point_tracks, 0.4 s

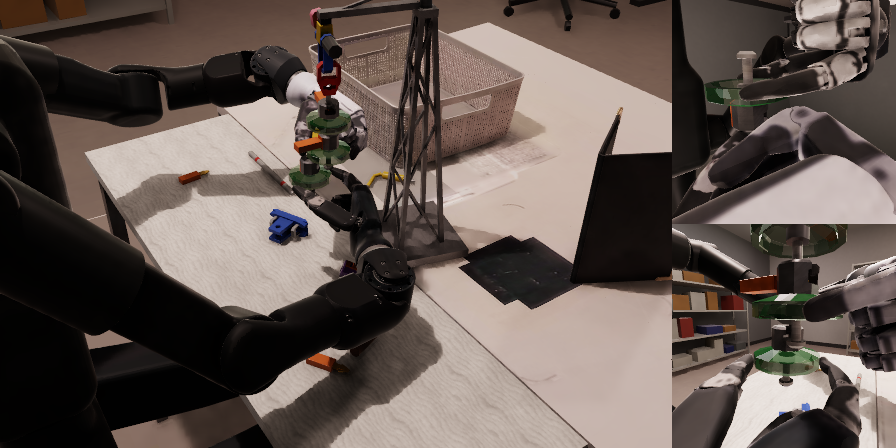R -37 -64 1045, -86 -45 24, 47 -51 72, 61, tips 6 82 173, 7 160 179, -12 101 122, -23 102 121, -37 101 123. L -12 -103 1016, -25 57 -78, 97 13 -21, 61, tips 29 95 164, 30 176 168, 30 111 106, 50 114 101, 65 118 97. Camera 683, -1 -82 -58
0: (383.4, 217.3, 1.017)
1: (296.3, 193.1, 1.016)
2: (324.2, 166.9, 1.074)
3: (0.006, 0.082, 0.173)
4: (0.007, 0.160, 0.179)
5: (-0.012, 0.101, 0.122)
6: (-0.023, 0.102, 0.121)
7: (-0.037, 0.101, 0.123)
10: (347.8, 112.5, 1.110)
11: (355.5, 154.1, 1.008)
12: (299.8, 147.6, 1.025)
13: (0.029, 0.095, 0.164)
14: (0.030, 0.176, 0.168)
15: (0.030, 0.111, 0.106)
16: (0.050, 0.114, 0.101)
17: (0.065, 0.118, 0.097)

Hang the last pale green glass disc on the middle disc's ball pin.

0: (391.1, 218.7, 1.016)
1: (307.0, 191.4, 1.021)
2: (329.2, 170.4, 1.068)
3: (0.006, 0.081, 0.173)
10: (347.9, 112.6, 1.110)
11: (349.9, 153.5, 1.009)
12: (305.1, 148.2, 1.023)
